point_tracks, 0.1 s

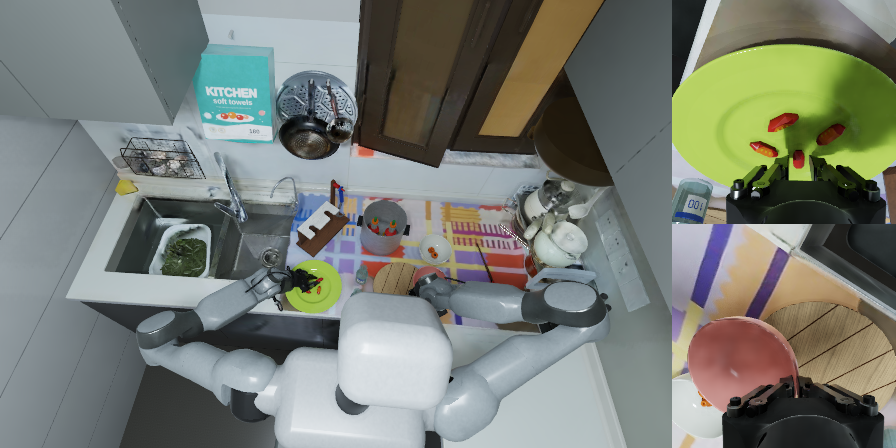R 302 245 1334, 4 13 99, -87 49 -3, 6. L -76 227 1426, 54 13 83, -50 -74 44, 24. Camera 1349, 2 -52 -85
0: (422.6, 291.1, 1.215)
1: (419.3, 287.5, 1.334)
2: (413.3, 290.9, 1.334)
10: (298.2, 280.5, 1.326)
11: (314.5, 276.1, 1.436)
12: (319.6, 285.0, 1.416)

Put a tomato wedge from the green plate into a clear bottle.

0: (431.1, 290.2, 1.217)
1: (428.5, 287.9, 1.335)
2: (423.5, 289.8, 1.336)
10: (298.0, 280.9, 1.328)
11: (315.4, 278.7, 1.432)
12: (318.1, 283.2, 1.422)
